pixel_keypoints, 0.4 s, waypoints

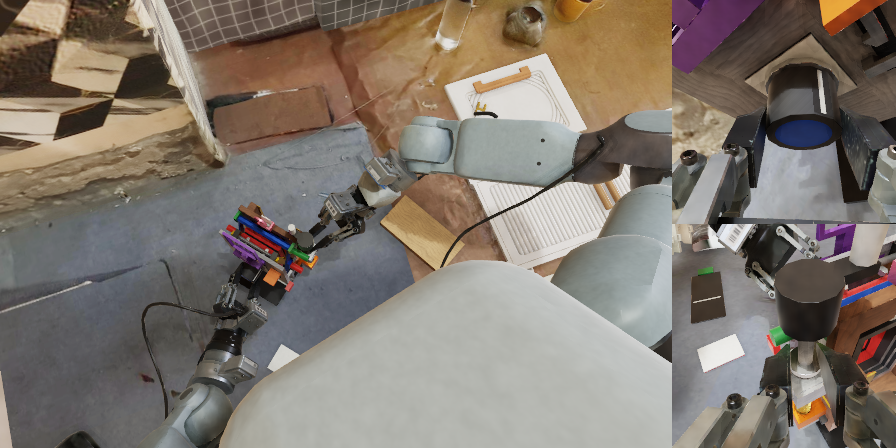R -52 43 995, -71 60 37, -55 -80 24, 19. L -180 100 1058, 15 -76 63, 64 56 53, 43. Camera 1202, 0 -29 -96

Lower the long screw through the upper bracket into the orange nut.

R531456475492530476479503478 L397649500422582497404563503
